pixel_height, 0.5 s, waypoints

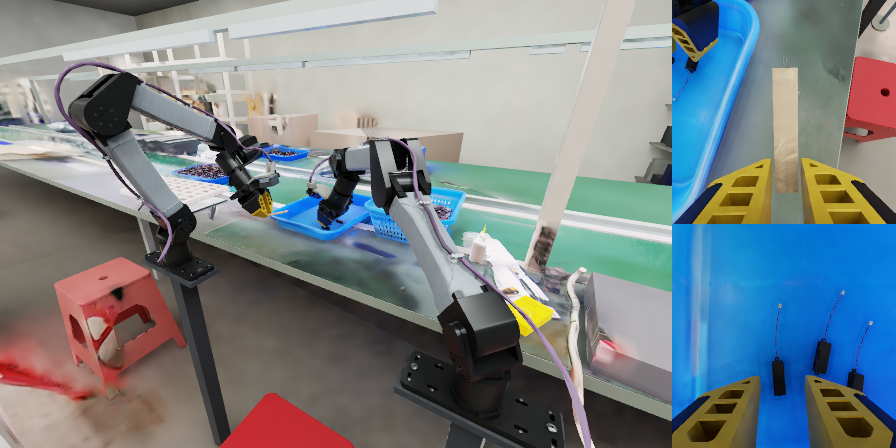R -28 363 842, -36 87 34, 54 -10 84, 28. L -196 299 758, 57 80 -18, -29 -1 -96, 15. Camera 397, 0 40 91, 100 0 0

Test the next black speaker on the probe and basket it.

R327224023499502500501 L266212098500500500485
